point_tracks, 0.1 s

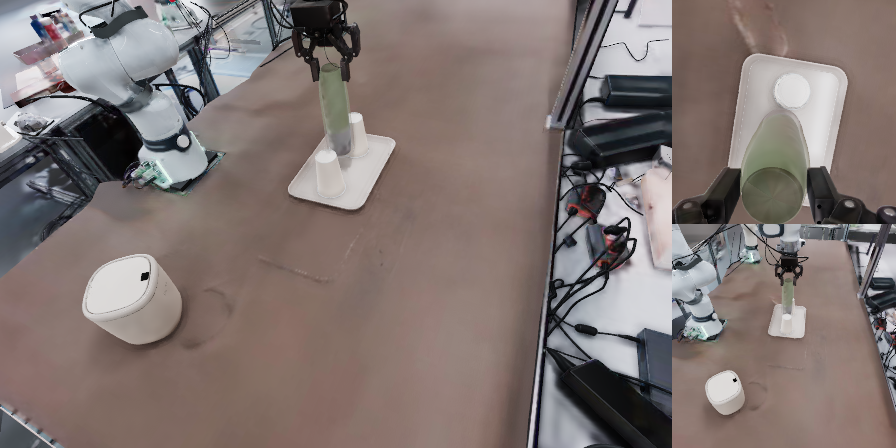R -11 -337 816, 13 63 77, 96 11 -24, 50. Camera 651, -12 -66 -75
0: (323.2, 21.3, 0.723)
1: (316.6, 76.9, 0.824)
2: (346.1, 77.1, 0.807)

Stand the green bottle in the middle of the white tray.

0: (325.0, 25.5, 0.723)
1: (322.2, 81.6, 0.820)
2: (343.3, 81.9, 0.806)
